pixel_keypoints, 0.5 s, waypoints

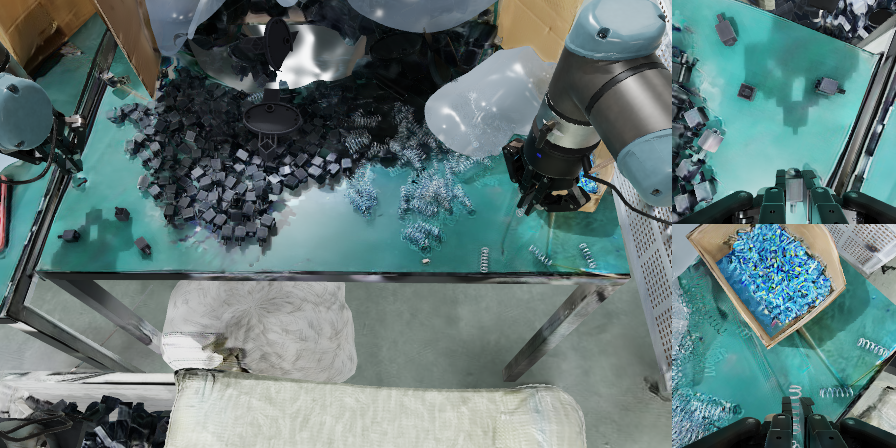R 281 -30 722, 8 49 87, 58 68 -44, 10. L -442 -100 826, 7 49 87, -95 30 -9, 16. Camera 716, -7 -49 -87

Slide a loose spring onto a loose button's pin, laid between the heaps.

R717394500687462497697476503 L237336502270408506280410498
